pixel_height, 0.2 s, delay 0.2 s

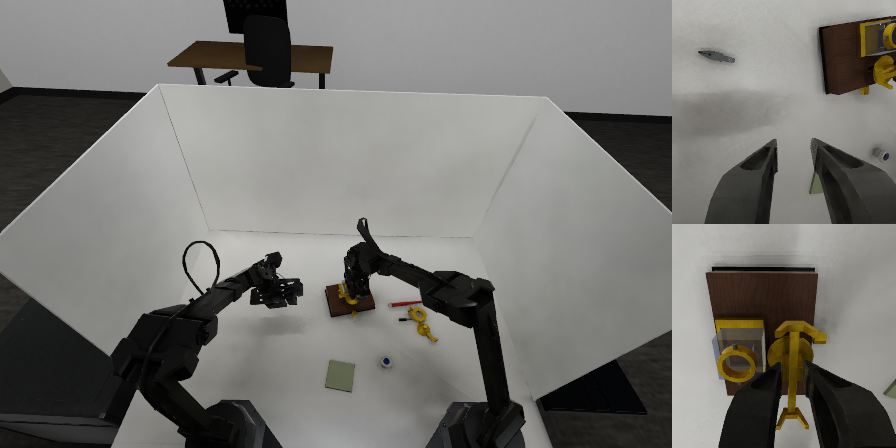R 83 852 513, -1 100 -1, 22 -1 -98, 18. L -113 799 445, 34 92 18, 94 -35 1, 27. Camera 943, 2 72 70, 100 -3 0

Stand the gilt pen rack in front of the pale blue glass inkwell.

R353294086499500499487 L290303144500500500499
